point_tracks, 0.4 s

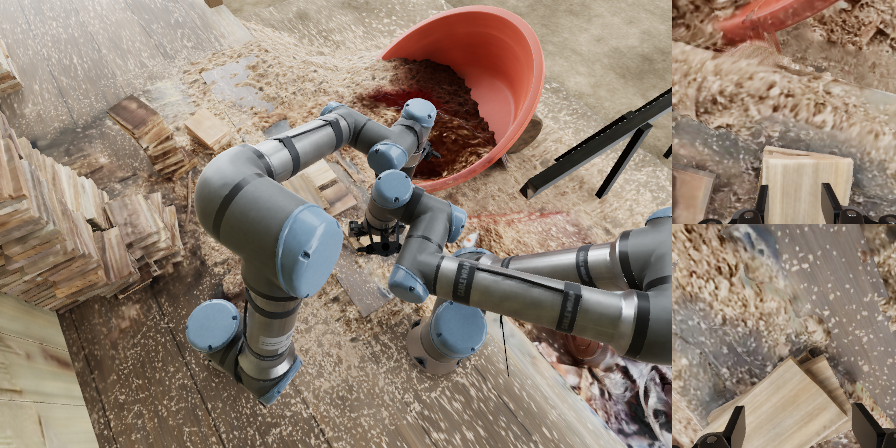R 101 35 986, -3 34 94, -100 5 -5, 78. L 161 -80 1053, -8 55 83, 76 58 -31, 42. Camera 984, 2 -48 -88
0: (378.9, 221.6, 0.874)
1: (390.1, 235.8, 0.989)
2: (355.0, 237.7, 0.984)
10: (399.9, 169.3, 0.953)
11: (399.0, 202.6, 1.044)
12: (382.1, 190.9, 1.063)

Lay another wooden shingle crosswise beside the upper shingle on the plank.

0: (380.2, 222.5, 0.873)
1: (391.3, 236.9, 0.988)
2: (356.0, 238.0, 0.983)
10: (402.5, 170.5, 0.951)
11: (401.1, 203.9, 1.042)
12: (384.4, 191.8, 1.061)
